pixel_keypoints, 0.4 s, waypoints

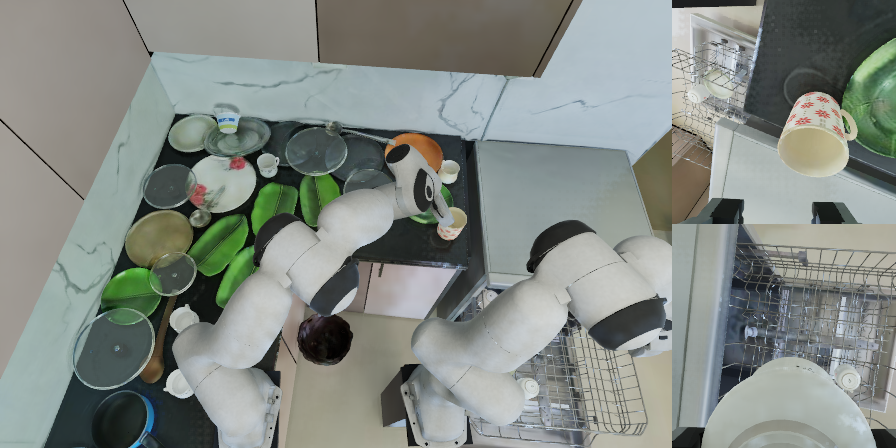R 769 262 1117, -4 33 94, 3 94 -33, 75. L 322 -51 1214, 59 45 67, -17 -74 65, 33. Camera 1250, -1 -48 -88

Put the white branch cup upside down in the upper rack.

R785698606761696585764723592 L615461500615477515622502519
